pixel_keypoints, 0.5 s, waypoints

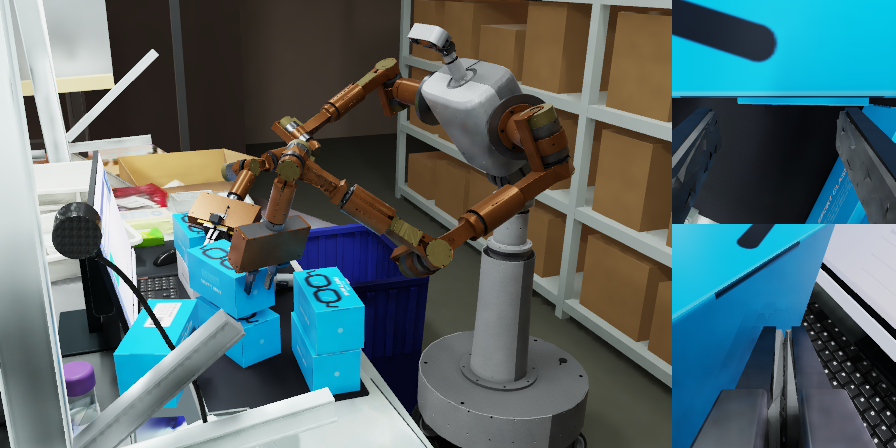R -301 61 1597, -31 73 -61, -95 -25 18, 0. L -161 127 1428, -26 81 52, 76 -16 64, 40. Camera 1279, 0 -94 -34

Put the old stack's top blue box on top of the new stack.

R397474509383530508372526509 L441511511440575511417583512
